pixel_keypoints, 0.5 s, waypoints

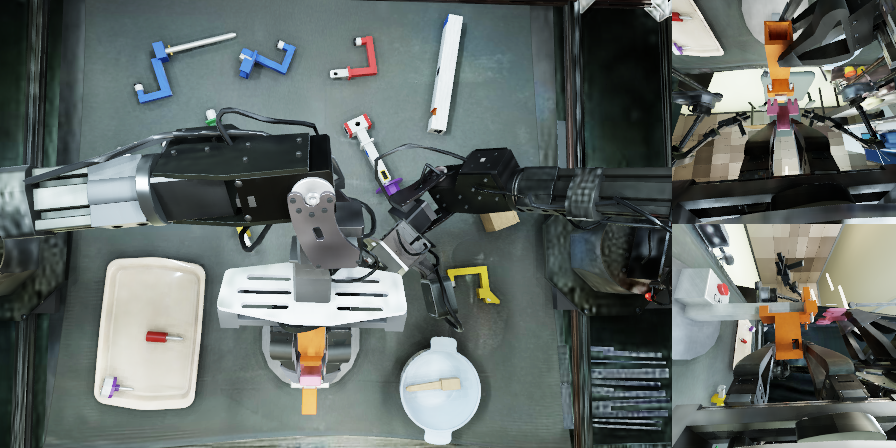R -23 106 519, -71 70 -9, 6 -6 -100, 36. L -24 142 416, -3 76 65, 100 2 3, 19. Camera 699, 5 -7 -100

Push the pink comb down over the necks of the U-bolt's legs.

R552539502484644470484649539 L474593501485718500465717501
